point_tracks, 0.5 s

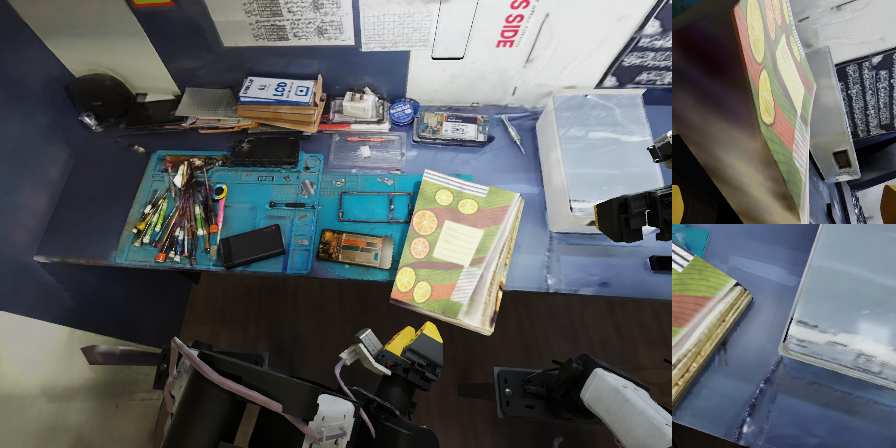R 428 -30 529, -5 -16 99, 97 -23 1, 93. L 141 186 646, 44 -80 42, 23 -35 -91, 76. Camera 739, -9 -39 -91
0: (731.5, 214.9, 0.411)
1: (600.4, 212.5, 0.529)
2: (677.1, 193.8, 0.530)
10: (391.8, 400.8, 0.596)
11: (430.6, 329.1, 0.603)
12: (406.8, 334.0, 0.689)

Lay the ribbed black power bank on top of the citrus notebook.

0: (731.4, 215.0, 0.411)
1: (599.9, 212.6, 0.529)
2: (677.5, 193.7, 0.530)
10: (322.5, 357.0, 0.540)
11: (384.9, 294.9, 0.568)
12: (350.2, 301.2, 0.646)
